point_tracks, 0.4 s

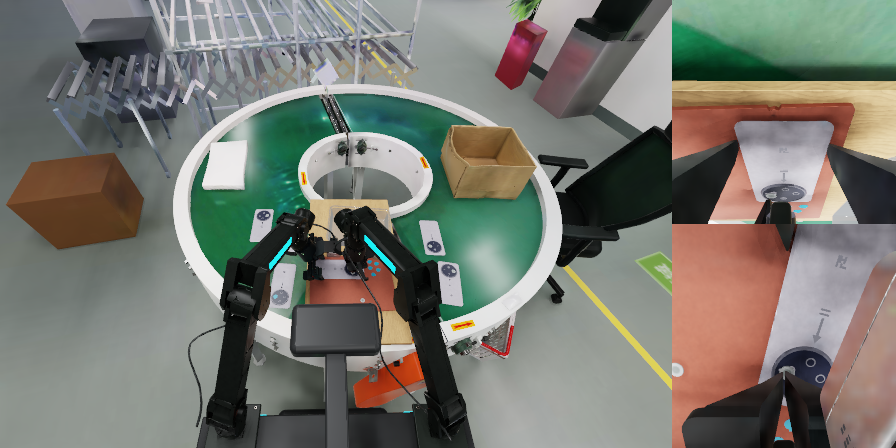R 55 148 975, -2 65 76, -27 -73 63, 1. L -47 142 992, 40 58 71, -2 -77 64, 74. Camera 922, 2 -64 -76
0: (355.5, 248.0, 0.884)
1: (354.1, 273.0, 0.968)
2: (352.1, 267.5, 0.981)
10: (304.1, 248.1, 0.907)
11: (321.7, 255.5, 1.022)
12: (321.4, 280.1, 0.962)

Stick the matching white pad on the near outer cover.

0: (355.4, 249.9, 0.893)
1: (353.8, 274.2, 0.978)
2: (351.8, 268.8, 0.991)
10: (304.1, 248.0, 0.908)
11: (321.7, 257.5, 1.017)
12: (321.4, 278.0, 0.967)
